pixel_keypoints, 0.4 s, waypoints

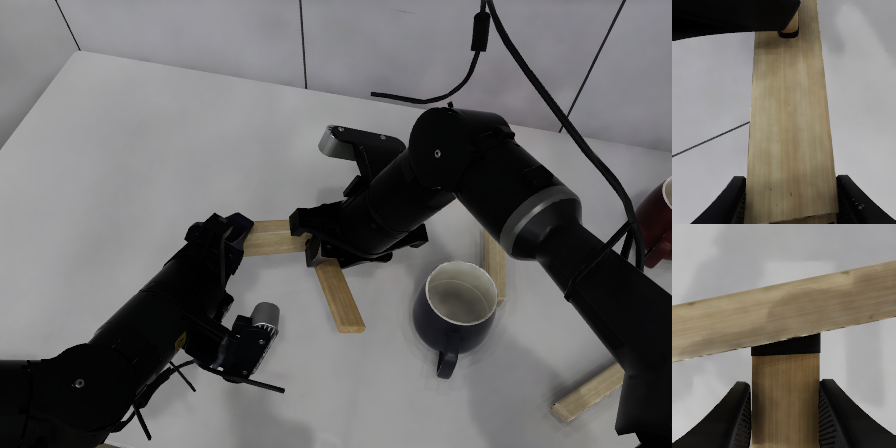R -9 34 583, -48 42 77, 87 10 49, 28. L -102 18 554, 33 -48 81, -40 71 58, 34. Camera 625, 0 -55 -83

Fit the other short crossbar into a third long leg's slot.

R570487528492542535507542514 L331636500397537483403517518
